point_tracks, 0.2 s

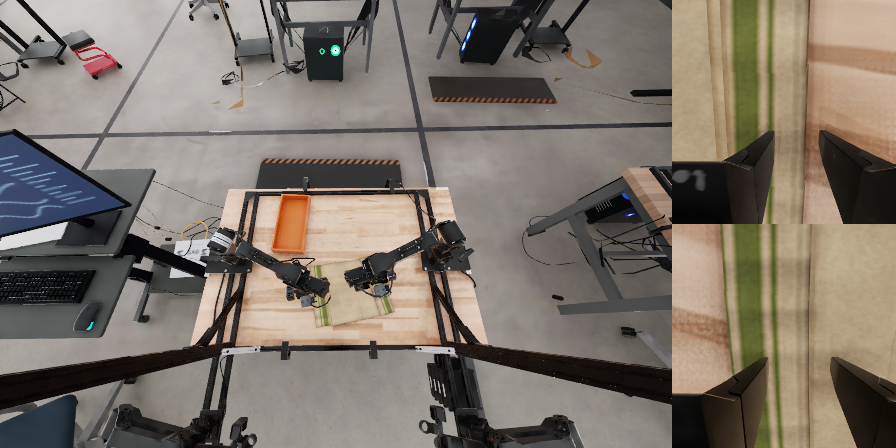R 161 258 961, 7 53 85, -96 27 -9, 40. L -104 309 963, 20 58 79, -97 23 7, 28. Camera 1029, -2 -42 -91
0: (374.7, 273.7, 0.860)
1: (379.1, 280.9, 0.964)
2: (366.2, 285.0, 0.958)
10: (303.7, 284.4, 0.868)
11: (307.1, 295.4, 0.965)
12: (317.6, 293.2, 0.961)

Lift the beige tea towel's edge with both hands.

0: (374.7, 273.8, 0.860)
1: (379.0, 280.9, 0.964)
2: (366.2, 285.0, 0.959)
10: (303.8, 284.6, 0.873)
11: (307.3, 295.6, 0.969)
12: (317.6, 293.3, 0.965)
